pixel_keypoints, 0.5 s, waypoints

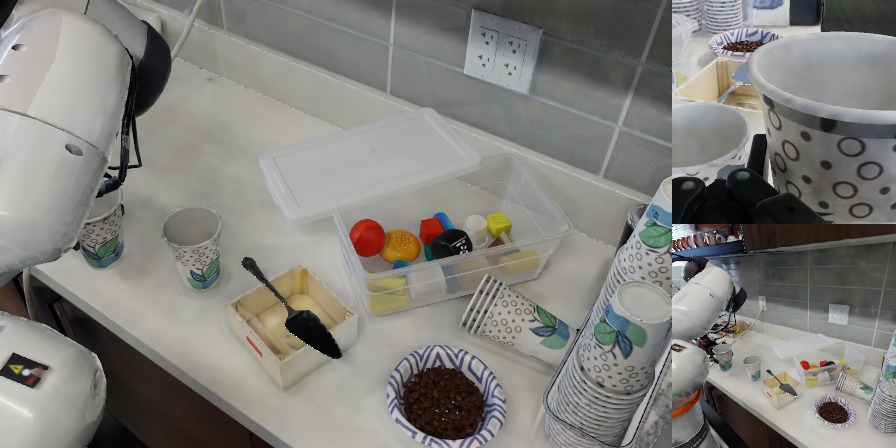R -326 4 920, 83 51 -25, -54 59 -60, 76. Camera 797, 0 -72 -70

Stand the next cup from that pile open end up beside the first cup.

R224502572303538568255594575
